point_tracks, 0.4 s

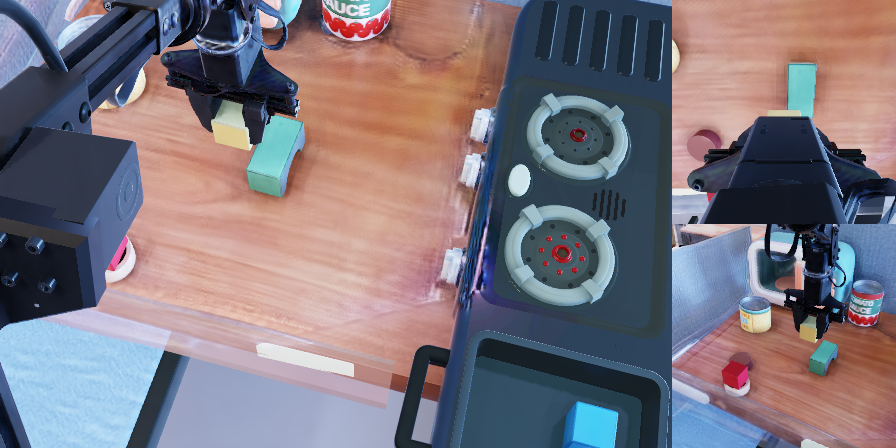R -76 -82 637, 1 47 88, 96 25 -14, 29. Camera 611, 0 -49 -87
0: (215.4, 6.0, 0.532)
1: (206.6, 109.4, 0.641)
2: (266.4, 124.3, 0.634)

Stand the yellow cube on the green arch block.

0: (252.2, 14.8, 0.557)
1: (253.4, 118.2, 0.663)
2: (277.2, 124.5, 0.660)
